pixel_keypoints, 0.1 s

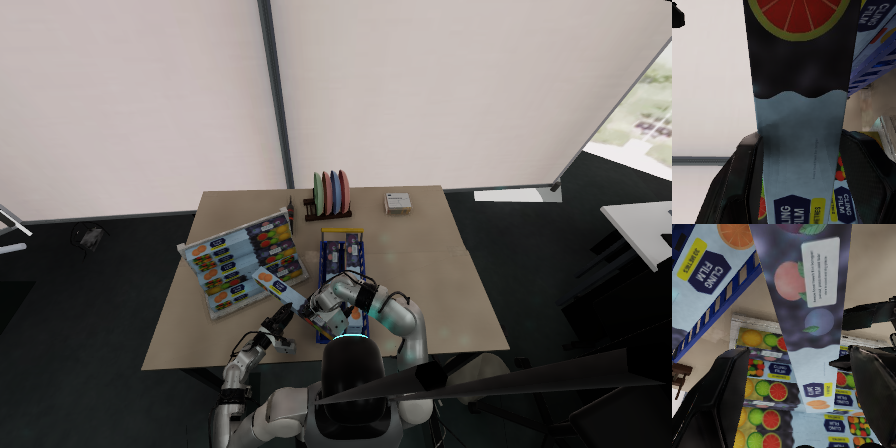R -60 229 836, -25 35 90, -74 53 -42, 55. L -135 253 893, 59 -63 51, -1 63 78, 39. Camera 1020, 2 -62 -79

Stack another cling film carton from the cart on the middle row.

R496603502499599503474623505 L425676491449626495448616506
